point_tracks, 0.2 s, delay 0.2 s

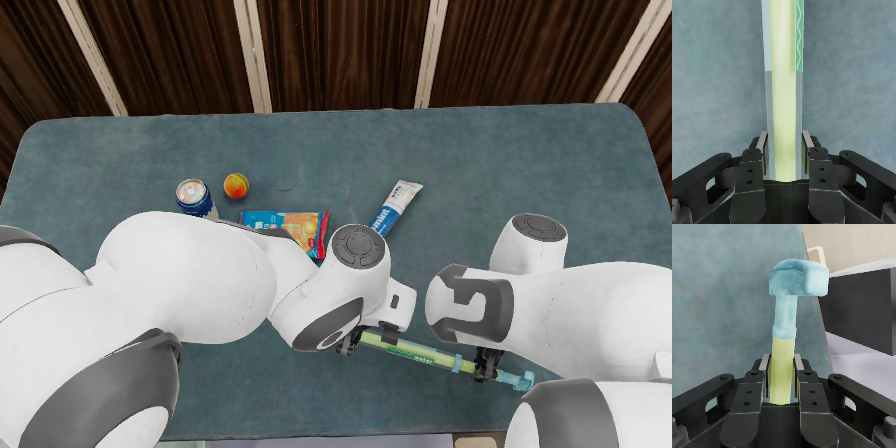R 242 241 983, -6 73 68, -25 65 -72, 18. L 32 190 1027, 1 50 87, -31 83 -47, 27. Camera 1052, -1 -49 -87
0: (498.6, 324.4, 0.901)
1: (481.4, 358.9, 0.997)
2: (479.6, 377.6, 0.969)
10: (355.8, 307.1, 0.923)
11: (350.6, 345.1, 1.016)
12: (358.4, 320.6, 1.038)

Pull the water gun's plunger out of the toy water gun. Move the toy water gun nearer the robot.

0: (484.8, 338.3, 0.900)
1: (470.5, 377.0, 0.988)
2: (471.4, 387.4, 0.973)
10: (342.0, 351.1, 0.895)
11: (341.3, 378.4, 0.995)
12: (342.4, 366.8, 1.005)
